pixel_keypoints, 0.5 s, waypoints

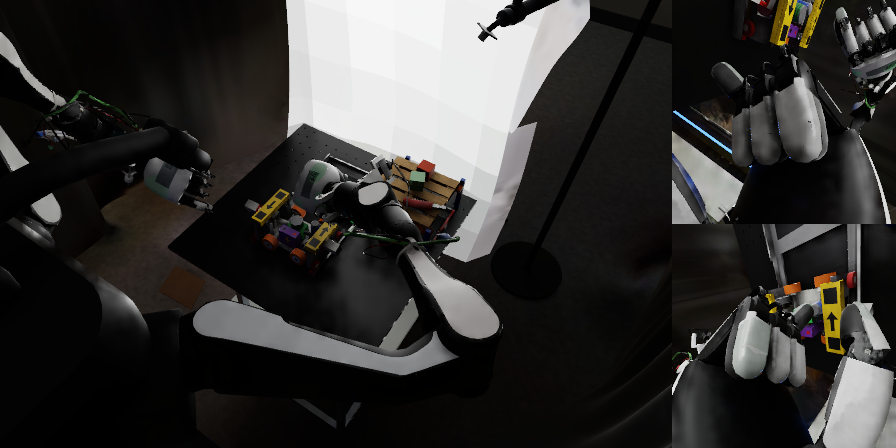R 1 -23 1033, 1 57 82, 76 53 -37, 30, tips 36 98 70, 38 44 75, 23 74 6, 39 72 -7, 54 70 -19. L -290 -44 1109, 9 76 64, 83 29 -47, 32, tips 35 -103 74, 36 -45 77, 19 -74 13, 34 -73 -1, 49 -73 -14. Camera 899, 0 -64 -77

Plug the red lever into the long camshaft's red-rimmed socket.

R514426487510463497526491490t500499500i500501500 L347397500374474498354463501t500501500l500500500
